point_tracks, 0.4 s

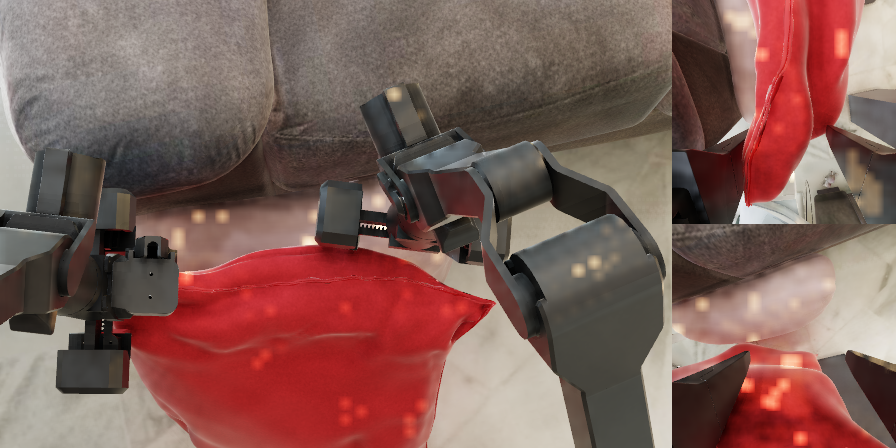R 68 15 1009, -10 19 98, 99 13 8, 86. L -212 73 961, 12 17 98, -1 98 -17, 61. Camera 991, 0 -23 -97
0: (422.9, 215.0, 0.892)
1: (350.7, 232.0, 1.005)
2: (451.0, 244.7, 1.013)
10: (75.2, 284.8, 0.844)
11: (119.9, 339.4, 0.954)
12: (123.6, 257.6, 0.968)

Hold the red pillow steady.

0: (422.5, 215.5, 0.892)
1: (350.0, 232.7, 1.005)
2: (450.5, 245.3, 1.013)
10: (75.4, 283.9, 0.844)
11: (120.3, 332.0, 0.955)
12: (123.5, 263.7, 0.967)
